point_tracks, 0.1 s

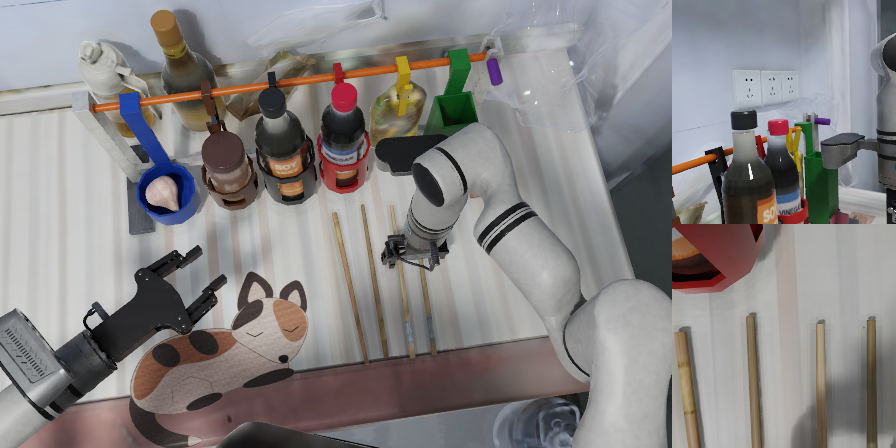R 115 52 903, -1 32 95, 99 -10 4, 54. L -156 55 703, 73 -59 34, 67 71 -20, 39. Camera 892, 0 -31 -95
0: (423.7, 234.1, 0.789)
1: (387.6, 260.9, 0.901)
2: (436.1, 256.0, 0.905)
10: (116.3, 337.9, 0.662)
11: (219.3, 289.3, 0.697)
12: (187.6, 252.5, 0.708)

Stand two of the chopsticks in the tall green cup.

0: (422.5, 234.8, 0.793)
1: (389.4, 260.8, 0.906)
2: (433.7, 256.3, 0.908)
10: (116.3, 337.9, 0.662)
11: (219.4, 289.5, 0.697)
12: (187.5, 252.4, 0.709)
